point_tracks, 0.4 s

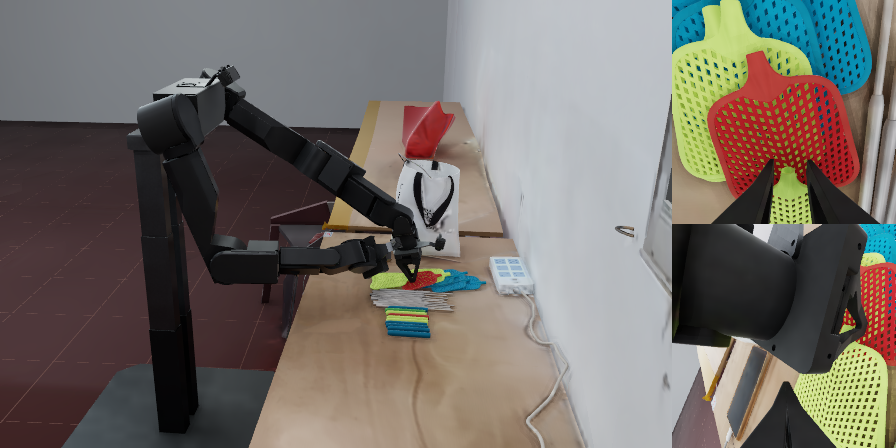R 134 96 1907, 55 9 83, 30 91 -30, 0. L 213 147 1929, 19 94 30, -18 33 -93, 24. Camera 821, 0 -94 -34
0: (362.2, 256.5, 1.807)
1: (383.6, 255.6, 1.909)
2: (385.8, 262.3, 1.904)
10: (405.5, 236.6, 1.894)
11: (411.9, 279.8, 1.909)
12: (413.0, 273.4, 1.950)

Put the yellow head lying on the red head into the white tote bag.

0: (362.2, 256.5, 1.807)
1: (383.5, 255.6, 1.910)
2: (385.8, 262.3, 1.904)
10: (405.5, 236.6, 1.894)
11: (412.0, 279.4, 1.912)
12: (413.0, 273.9, 1.947)
